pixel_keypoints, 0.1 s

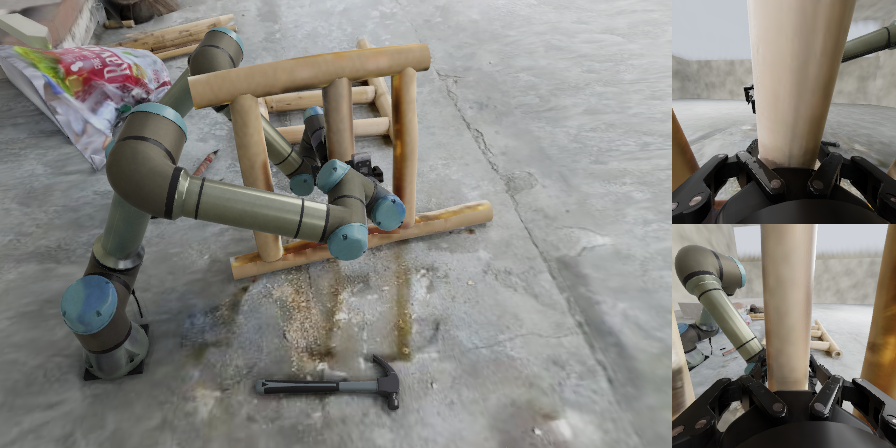R 24 -143 1320, -27 -39 88, 96 -21 20, 88. L 26 -93 1357, 29 76 -58, -96 21 -20, 88. Camera 1119, 0 -71 -71

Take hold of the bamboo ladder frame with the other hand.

R524444492490427492531415494 L497404500491455500528444500
